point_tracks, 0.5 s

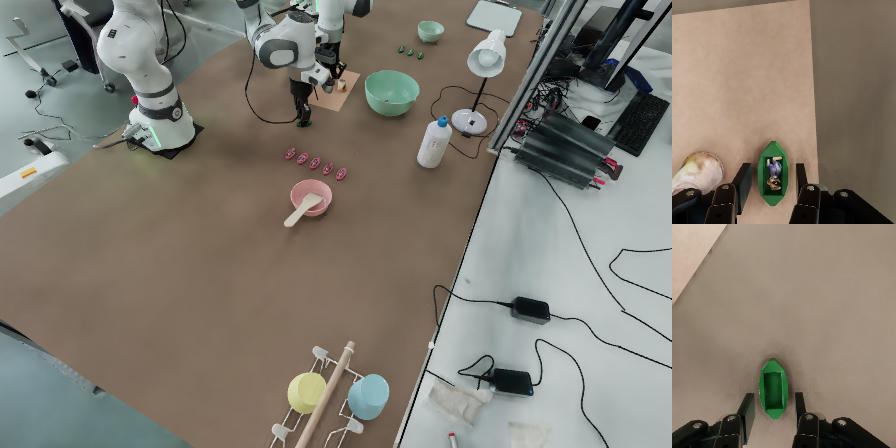R -121 -372 1290, -6 57 82, 34 78 -52, 37. L -32 -568 1442, -7 56 82, -91 -38 18, 40. Camera 883, 6 -57 -82
0: (301.4, 90.0, 1.192)
1: (299.7, 114.6, 1.305)
2: (304.4, 124.6, 1.275)
10: (329.4, 52.6, 1.343)
11: (321.1, 79.0, 1.447)
12: (334.7, 83.6, 1.436)

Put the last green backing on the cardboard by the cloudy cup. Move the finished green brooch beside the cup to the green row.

0: (303.7, 92.6, 1.202)
1: (301.6, 116.6, 1.315)
2: (306.3, 126.7, 1.286)
10: (329.2, 53.1, 1.343)
11: (320.9, 79.5, 1.447)
12: (334.5, 84.1, 1.436)
